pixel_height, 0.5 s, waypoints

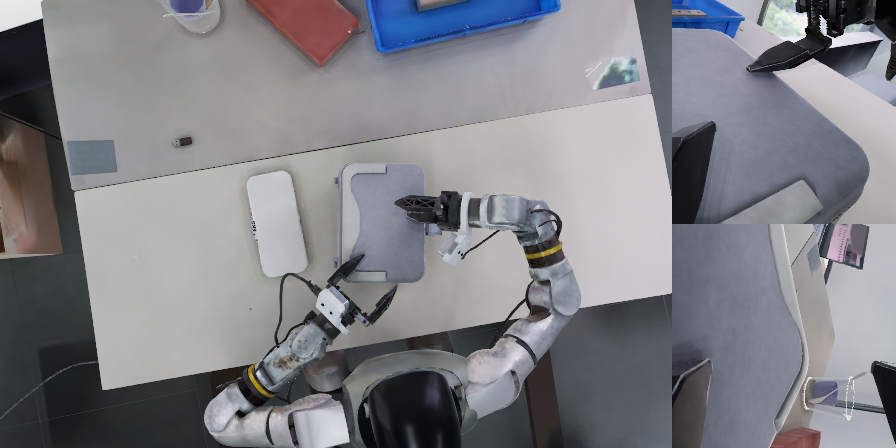R 121 1137 73, -91 42 8, -39 -89 21, 63. L 68 1138 -42, 69 5 72, 69 -34 -64, 75. Camera 1327, 0 100 4, 100 0 0

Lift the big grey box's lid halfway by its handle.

R408208187499500498502 L368259186486485511501
